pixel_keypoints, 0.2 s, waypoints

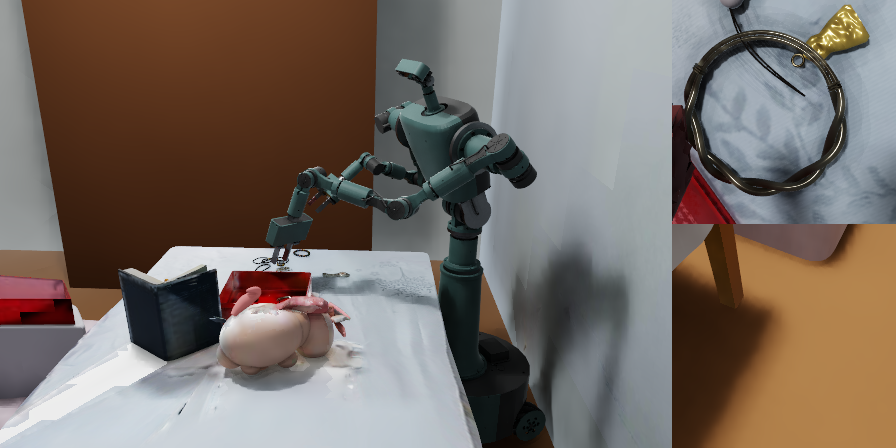R -85 -72 2386, -73 68 -3, -36 -34 87, 86. L -178 109 1896, -31 86 40, 61 -14 78, 42. Camera 837, 0 -94 -34

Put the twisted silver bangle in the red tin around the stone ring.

R501443501483480501475467501 L456512506450557502441562510
